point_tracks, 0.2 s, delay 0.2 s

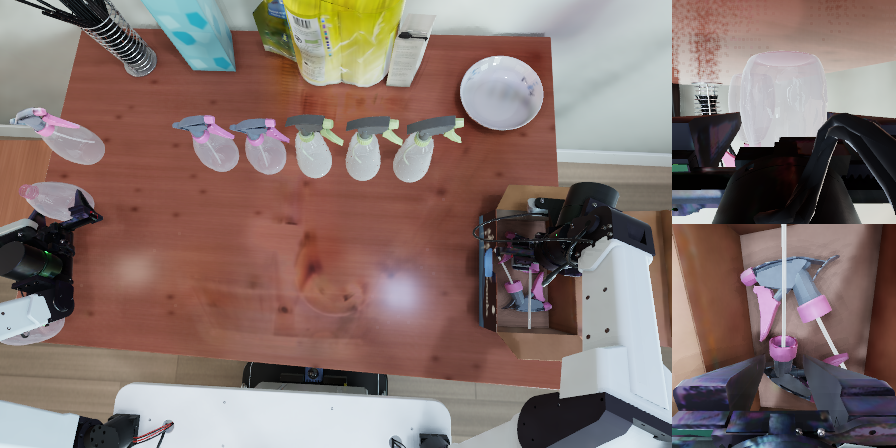R 390 78 645, 21 29 93, -97 -9 25, 39. L -599 -48 711, -33 -83 46, -93 36 -2, 87. Camera 713, -6 -19 -98
0: (559.9, 250.6, 0.533)
1: (550.8, 265.2, 0.637)
2: (517.5, 261.7, 0.652)
10: (56.4, 249.8, 0.656)
11: (36.5, 210.9, 0.710)
12: (83.2, 193.2, 0.712)

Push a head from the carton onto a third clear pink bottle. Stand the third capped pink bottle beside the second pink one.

0: (555.2, 250.7, 0.546)
1: (547.0, 264.9, 0.651)
2: (514.9, 261.6, 0.665)
10: (57.5, 249.4, 0.658)
11: (37.3, 210.7, 0.711)
12: (84.3, 193.0, 0.714)
